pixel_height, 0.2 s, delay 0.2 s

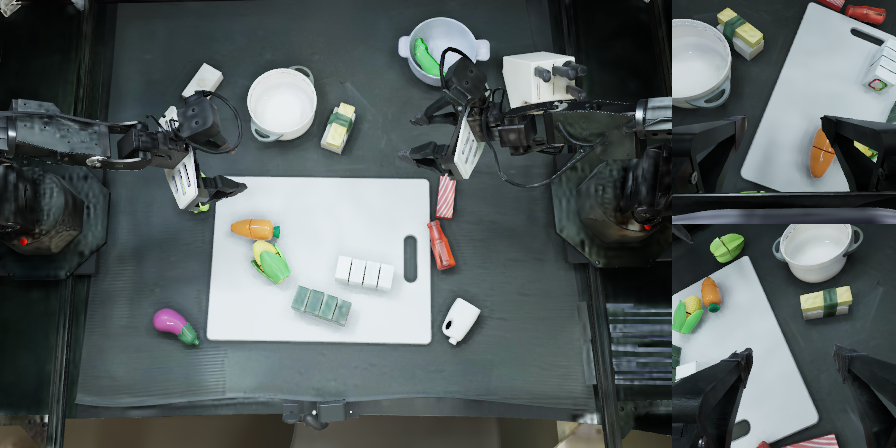R 105 897 361, -81 56 17, 36 26 89, 61. L -160 924 324, 71 70 10, 30 -17 -94, 61. Camera 1048, -1 97 25, 100 1 0

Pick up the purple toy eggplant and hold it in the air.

R405144162503489514500 L212209120498521512500
